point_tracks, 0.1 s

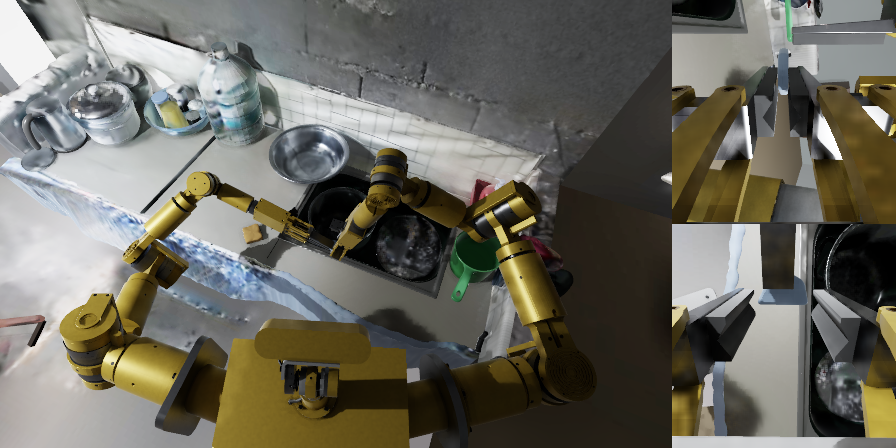R 4 62 1093, -24 31 92, 39 -84 38, 44. L -25 59 1106, 89 45 8, 24 -31 -92, 8. Camera 1330, 1 -54 -84
0: (348.9, 233.6, 0.982)
1: (333.1, 255.5, 1.081)
2: (341.8, 236.1, 1.105)
10: (289.9, 225.4, 1.097)
11: (328.4, 243.1, 1.093)
12: (326.3, 245.6, 1.119)

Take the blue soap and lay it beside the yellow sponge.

0: (349.9, 232.0, 0.972)
1: (333.8, 254.2, 1.070)
2: (342.6, 234.7, 1.094)
10: (289.9, 225.4, 1.097)
11: (328.1, 243.4, 1.097)
12: (326.6, 245.2, 1.115)
